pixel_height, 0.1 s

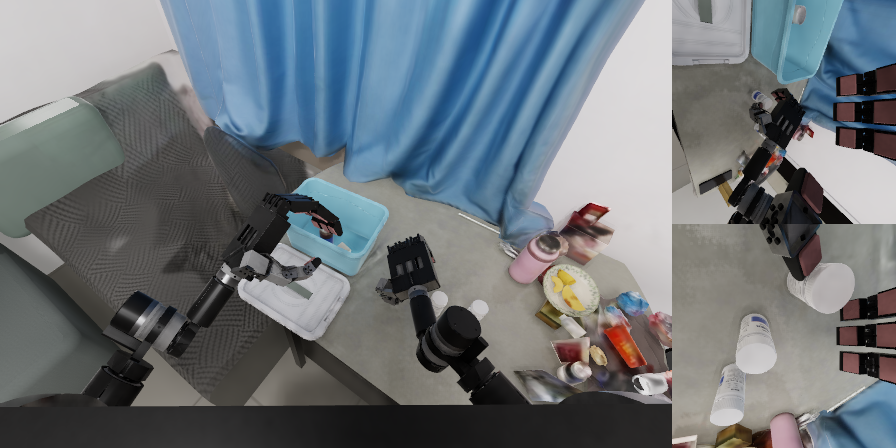R 217 845 443, -47 79 40, 72 8 69, 73, tips -28 91 160, -13 168 192, -19 189 166, -17 208 137. L -29 555 363, 92 -33 -20, -29 -26 -92, 70, tips -25 -97 158, -15 -171 181, -23 -191 154, -22 -209 125. Base. Camera 917, 1 79 62, 100 -1 0

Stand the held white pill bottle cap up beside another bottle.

R409280088500499499499t500500500i500501501m501501501r500501500 L320251362500500500499t500500500i500500500m501499500r500500500 B500500500
